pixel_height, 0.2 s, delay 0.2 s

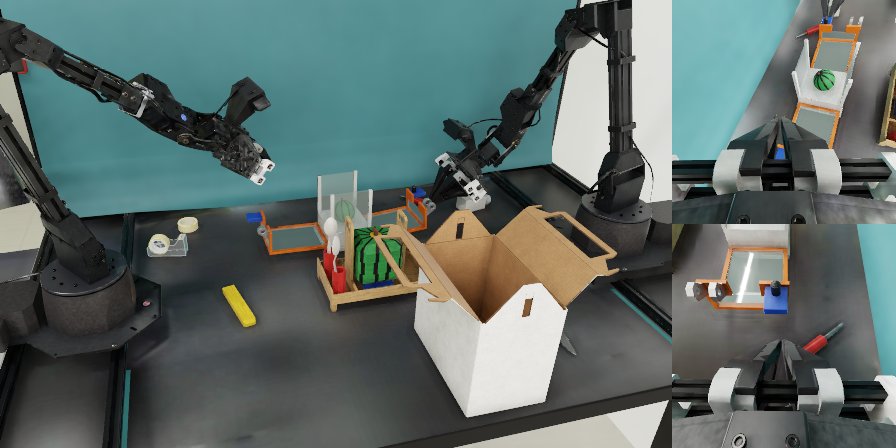R 215 591 1153, -75 62 -21, -29 -2 96, 0. L -127 451 1025, 57 57 59, 59 21 -78, 0. Camera 627, 0 49 87, 100 0 0

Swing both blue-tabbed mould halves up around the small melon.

R434201033498500499500 L268167168498498499500
